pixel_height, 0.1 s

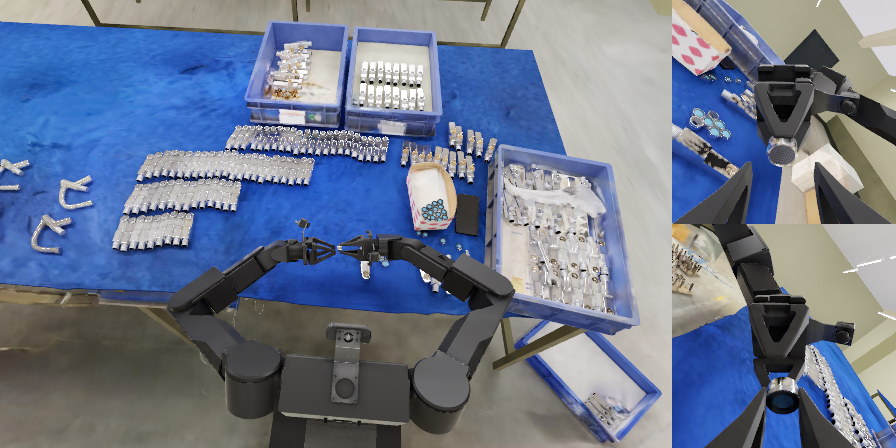R 33 1053 545, -100 0 -3, -2 -71 71, 23. L -3 1057 540, 100 1 3, 2 -71 -70, 45. Camera 1220, 1 86 52, 100 -1 0

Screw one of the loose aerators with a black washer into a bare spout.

R343248167500500500493 L335249164501500500499
